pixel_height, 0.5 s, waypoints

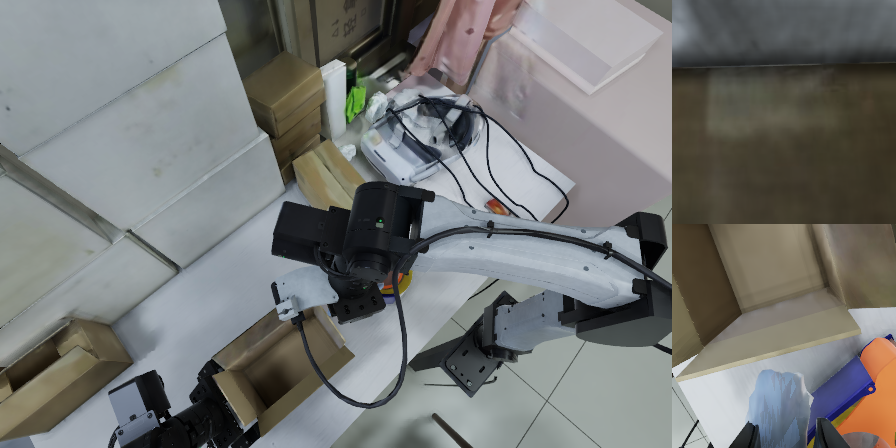R 4 552 120, -16 98 -12, -34 6 94, 21. L -144 694 -1, 56 70 44, -62 0 79, 95. Camera 750, 0 91 41, 100 0 0

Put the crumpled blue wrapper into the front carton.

R292336202505470504497 L254390054499500501493
